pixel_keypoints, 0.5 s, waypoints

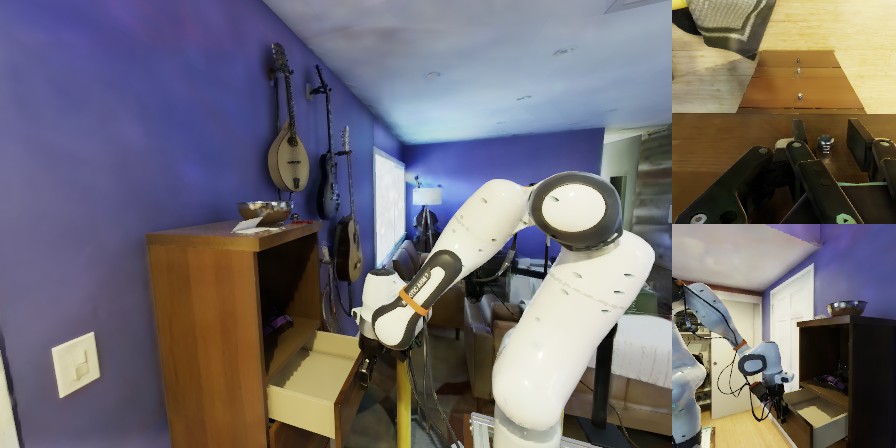R 88 458 786, -11 97 23, -37 17 -91, 34. Camera 702, -4 -99 -12

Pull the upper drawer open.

R537659492533703498527724487
